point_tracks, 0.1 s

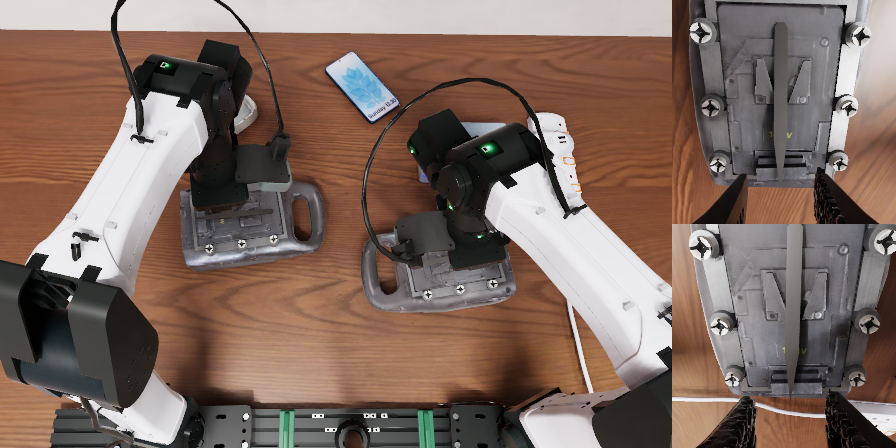R 185 32 662, 21 34 92, -14 -92 37, 30. L -162 -39 676, -8 37 92, 19 92 -35, 28. Camera 792, 1 -33 -94
0: (471.3, 216.1, 0.552)
1: (470.7, 262.9, 0.653)
2: (462.0, 230.1, 0.672)
10: (210.9, 154.7, 0.565)
11: (226.6, 212.0, 0.667)
12: (223.0, 182.2, 0.684)

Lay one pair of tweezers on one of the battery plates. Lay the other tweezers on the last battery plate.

0: (474.9, 212.7, 0.538)
1: (471.6, 258.1, 0.641)
2: (463.1, 224.0, 0.658)
10: (208.0, 152.4, 0.556)
11: (225.4, 209.5, 0.660)
12: (221.5, 178.2, 0.676)
